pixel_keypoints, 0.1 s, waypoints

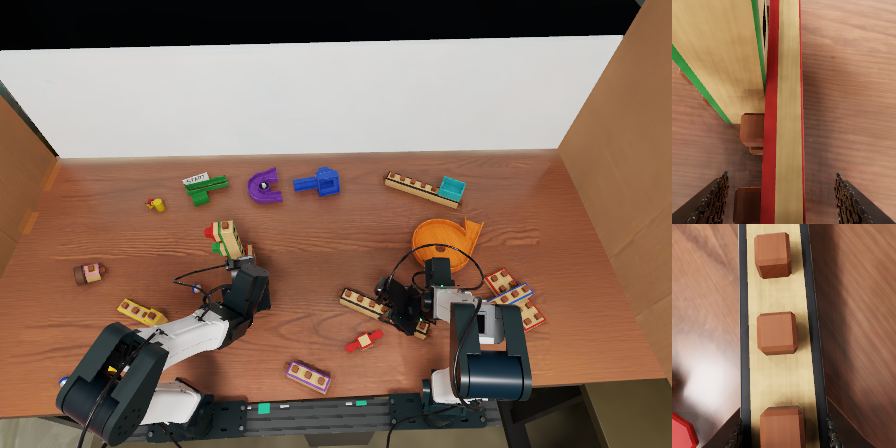R 121 219 995, -59 25 77, 42 -72 55, 32. L -208 155 1000, -7 -18 98, 99 -13 5, 53. Camera 964, 0 -56 -83

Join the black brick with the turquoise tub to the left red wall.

R586629500547638509551628492 L408621500427590500400596498
